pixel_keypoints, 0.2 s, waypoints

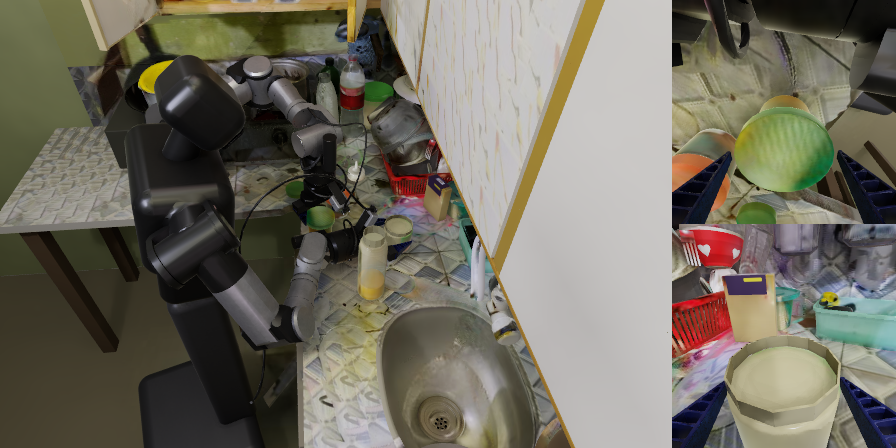R 185 22 1322, 88 -27 40, 48 61 -64, 103. L -48 -25 1333, 1 72 69, -79 43 -44, 102. Camera 986, -1 -72 -69

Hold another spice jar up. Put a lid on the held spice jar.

R528528500552493498573530502 L482440500468499501499476498
